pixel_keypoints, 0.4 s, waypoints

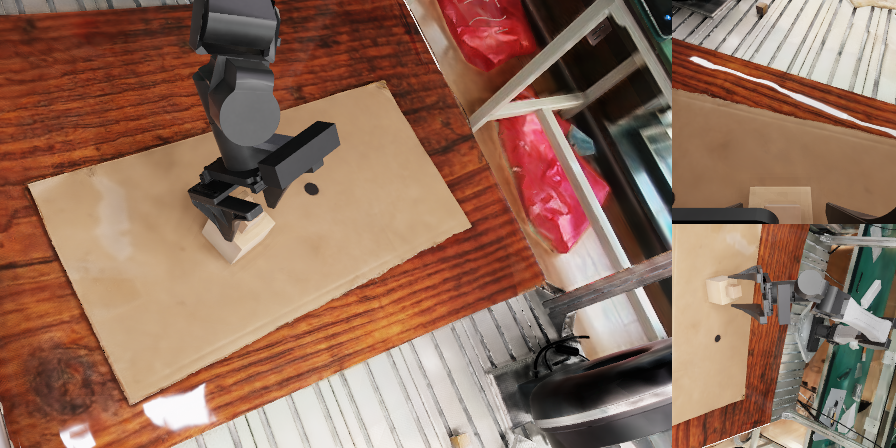R -108 -10 750, 22 81 54, -62 55 -56, 72. Camera 753, 39 -39 -83

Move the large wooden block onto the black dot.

R373376550430469546377530547
